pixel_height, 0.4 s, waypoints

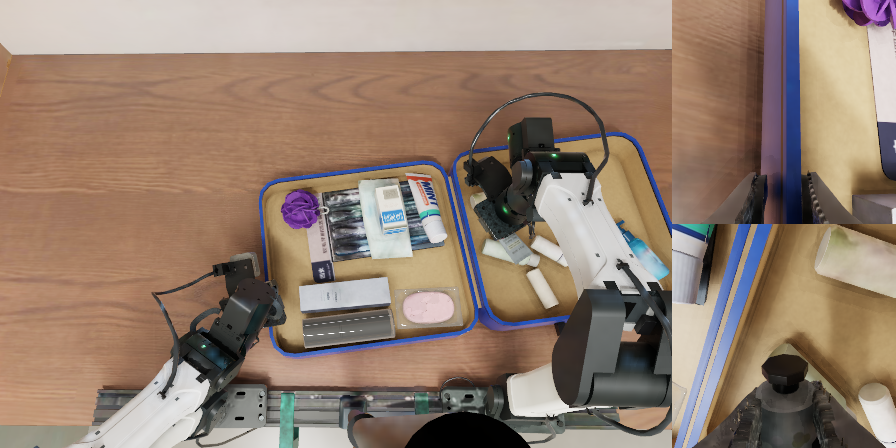R 267 800 292, -1 100 9, 87 -3 49, 21. L -142 870 189, 16 75 64, 94 -31 12, 15. Camera 914, -2 94 34, 100 2 0

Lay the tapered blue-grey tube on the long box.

R429247126499438502495 L268288044500500500493
